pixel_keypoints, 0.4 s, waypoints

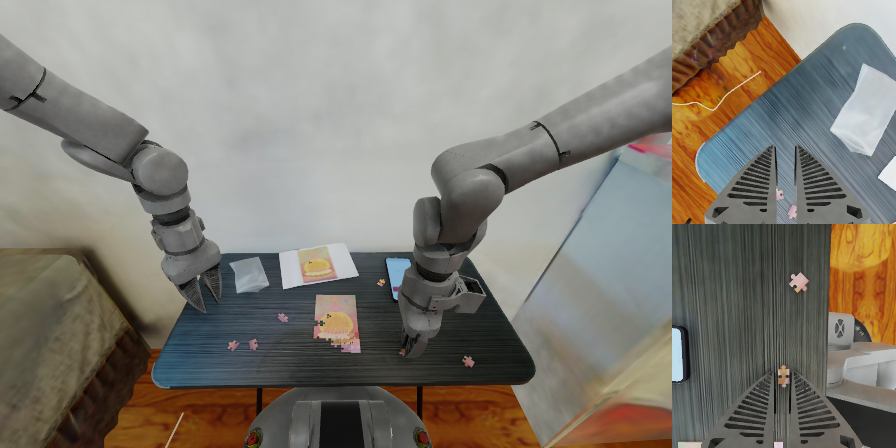R 155 265 581, -1 80 60, 2 60 -80, 19. L -292 178 622, -2 80 60, 63 -45 63, 24. Base. Camera 576, 1 -81 -59

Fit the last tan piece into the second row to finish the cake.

R582637501569672505574703496 L358560500381608497366624504 B500500500
